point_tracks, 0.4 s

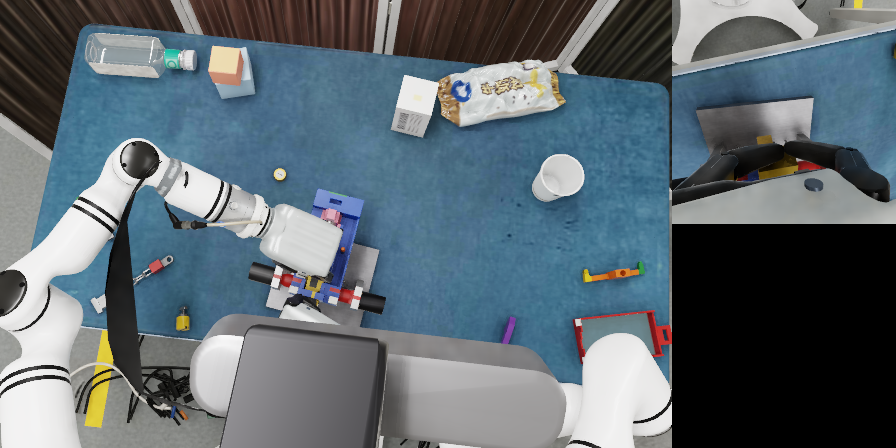R -61 161 963, -15 -3 99, -94 -30 -15, 0, tips -10 87 124, -7 113 129, -15 88 81, -33 87 76, -52 92 73. L -52 74 965, -6 42 90, 96 27 -6, 15, tips -7 79 136, -5 118 142, 6 89 89, 23 90 84, 42 97 82. Camera 1105, 0 -21 -98
0: (304.6, 344.4, 0.844)
1: (303.1, 329.1, 0.964)
2: (290.9, 325.6, 0.961)
3: (-0.010, 0.087, 0.124)
4: (-0.007, 0.113, 0.129)
5: (-0.015, 0.088, 0.081)
6: (-0.033, 0.087, 0.076)
7: (-0.052, 0.092, 0.073)
10: (304.1, 240.8, 0.856)
11: (313.7, 274.5, 0.964)
12: (292.2, 268.3, 0.966)
13: (-0.007, 0.079, 0.136)
14: (-0.005, 0.118, 0.142)
15: (0.006, 0.089, 0.089)
16: (0.023, 0.090, 0.084)
17: (0.042, 0.097, 0.082)

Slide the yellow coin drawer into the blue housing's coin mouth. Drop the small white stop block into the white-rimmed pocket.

10: (305.0, 241.7, 0.861)
11: (312.7, 274.6, 0.969)
12: (295.1, 269.5, 0.970)
13: (-0.007, 0.078, 0.136)
